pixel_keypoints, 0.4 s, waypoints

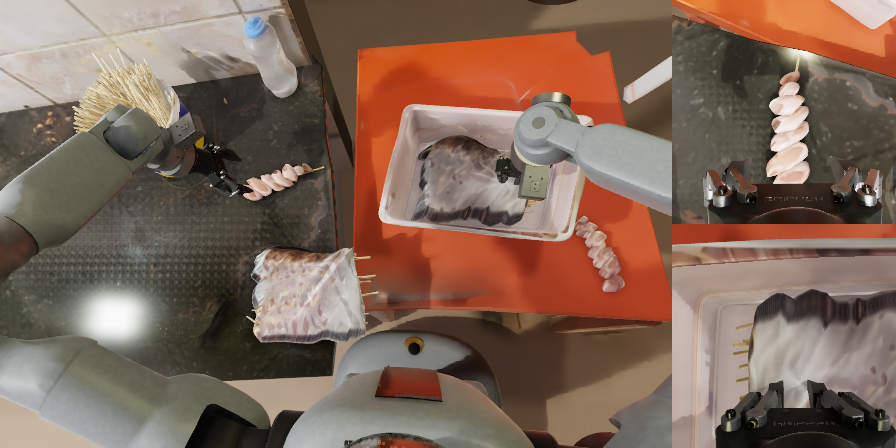R 381 -92 972, 16 16 97, -97 -16 19, 23. L -201 -109 982, 47 10 88, 38 87 -31, 81. Camera 973, -17 -26 -95

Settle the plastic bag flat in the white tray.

R684417505680442505662439503 L371410500418454501404401499
